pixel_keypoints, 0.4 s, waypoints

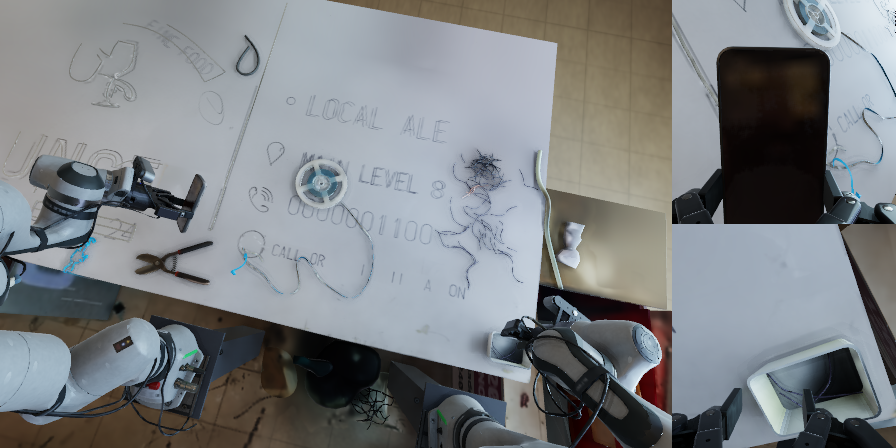R 492 321 949, -22 29 93, 78 63 -1, 55. L -436 -42 1008, 69 23 68, 54 47 -70, 82. Camera 1076, 0 -25 -97

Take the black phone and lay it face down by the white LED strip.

R679647487627621456650641506 L353475493397498483395483462
